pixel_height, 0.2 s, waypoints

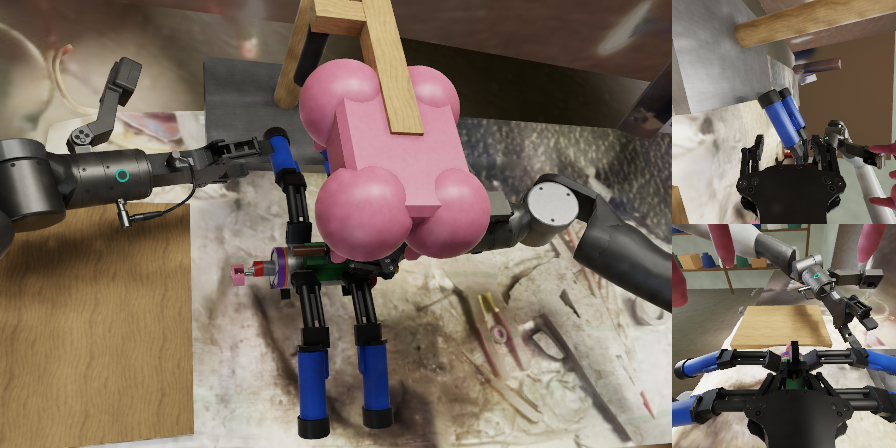R 163 565 272, -95 28 -15, -16 0 99, 18. L 58 584 390, 87 23 43, 29 -95 -9, 66. Camera 707, 25 85 46, 96 -28 0

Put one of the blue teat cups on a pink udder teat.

R335246147500500501482 L251160123500500500501
